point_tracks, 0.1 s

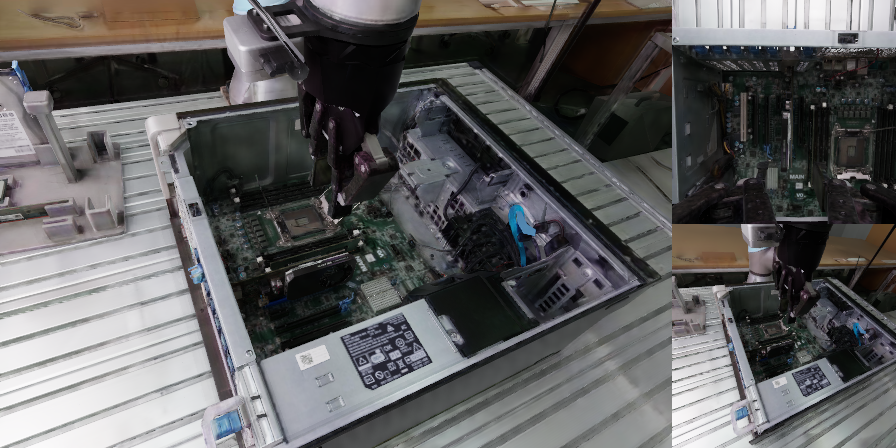R -5 -32 395, -13 65 75, -44 -71 55, 40. Camera 490, 14 -65 -75
0: (350.3, 77.3, 0.305)
1: (344.9, 212.5, 0.378)
2: (318.6, 171.4, 0.411)

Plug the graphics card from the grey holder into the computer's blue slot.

0: (352.0, 73.4, 0.303)
1: (346.5, 210.4, 0.376)
2: (319.7, 169.2, 0.409)
